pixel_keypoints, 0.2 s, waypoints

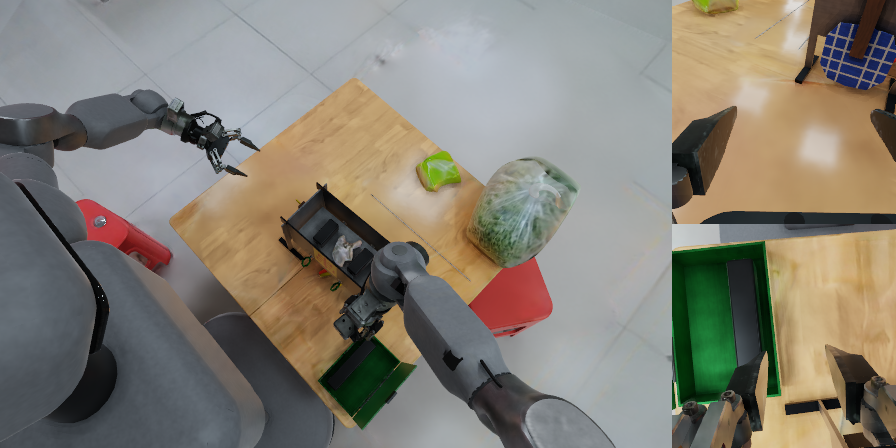R 32 250 949, -26 57 78, -71 -66 24, 42. L -233 -170 1137, 87 43 24, -31 86 -41, 87. Camera 1111, 0 -38 -93

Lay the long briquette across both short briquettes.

R532656529526702521505670524 L377378500408434498425384501
